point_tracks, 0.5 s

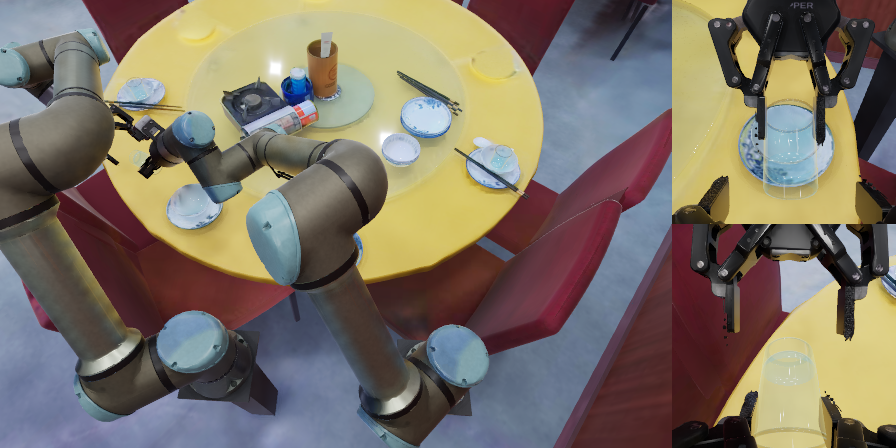R -485 -161 1032, -65 10 75, 43 -77 47, 45. L -544 -189 1037, 63 62 46, -42 78 -47, 87. Camera 979, 1 -52 -86
0: (166.3, 152.2, 0.942)
1: (143.0, 171.6, 1.016)
2: (159.2, 154.3, 1.047)
10: (87.8, 118.4, 0.982)
11: (116.0, 166.6, 1.012)
12: (143.0, 138.6, 1.062)

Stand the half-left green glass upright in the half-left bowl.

0: (167.7, 147.2, 0.917)
1: (150.8, 163.2, 1.003)
2: (153.6, 154.1, 1.010)
10: (72.8, 106.9, 0.965)
11: (101.8, 156.4, 0.995)
12: (130.2, 128.3, 1.046)
